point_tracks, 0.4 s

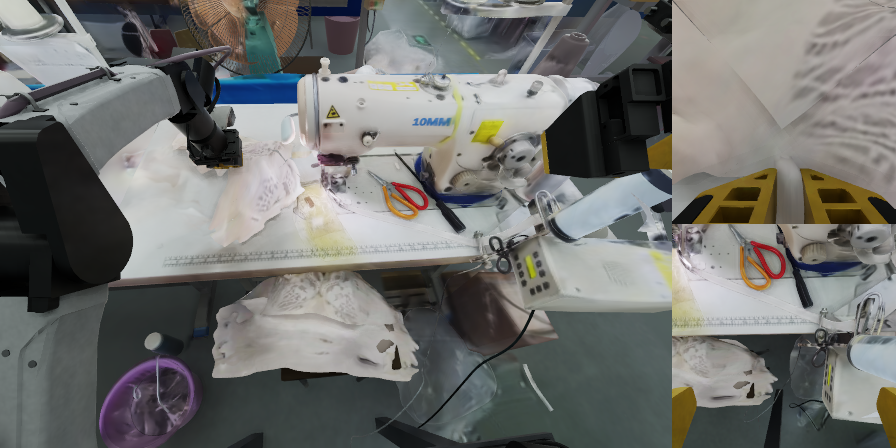R 243 -60 228, -8 8 99, 100 -4 8, 94. L -240 -140 585, 1 22 97, 100 -10 1, 9. Camera 459, 5 -55 -83
0: (929.0, 59.8, 0.109)
1: (548.9, 157.4, 0.223)
2: (665.0, 155.7, 0.233)
10: (204.3, 133.2, 0.468)
11: (237.5, 162.5, 0.585)
12: (224.6, 163.7, 0.584)

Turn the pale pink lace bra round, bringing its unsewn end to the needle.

0: (929.3, 59.6, 0.109)
1: (548.9, 157.3, 0.223)
2: (665.0, 155.6, 0.232)
10: (189.1, 129.3, 0.450)
11: (220.5, 165.5, 0.564)
12: (211.7, 160.3, 0.566)
